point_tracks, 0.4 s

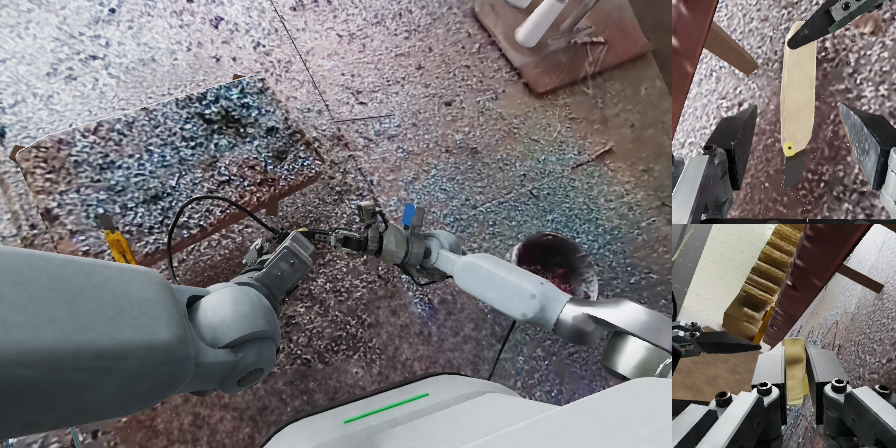R -66 17 677, -97 -14 -22, -19 -18 97, 13. L -95 53 633, 2 -19 98, 73 67 12, 53. Camera 864, 16 -32 -93
0: (360.8, 240.8, 0.703)
1: (303.1, 234.7, 0.661)
2: (301.4, 231.2, 0.693)
10: (269.8, 275.7, 0.516)
11: (298.6, 266.5, 0.637)
12: (268.6, 239.9, 0.629)

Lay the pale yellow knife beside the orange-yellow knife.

0: (353.2, 250.3, 0.652)
1: (289.2, 249.9, 0.617)
2: (289.0, 242.5, 0.633)
10: (240.5, 268.7, 0.470)
11: (278.0, 257.9, 0.592)
12: (243.3, 230.6, 0.582)
